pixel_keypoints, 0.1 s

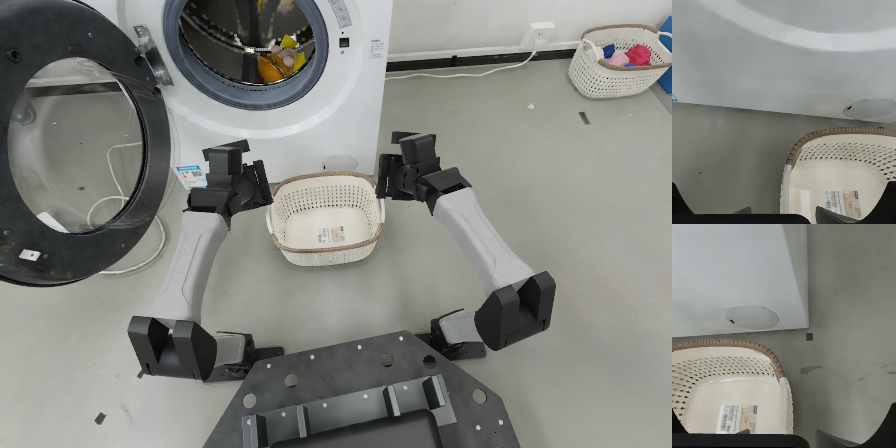R 130 -78 901, -24 -22 94, 97 1 25, 56. L -188 -60 886, 8 -27 96, 97 -20 -13, 56. Camera 950, -2 -51 -86

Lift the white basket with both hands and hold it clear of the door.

R571465510535453509566456510 L409484510441467510410477511
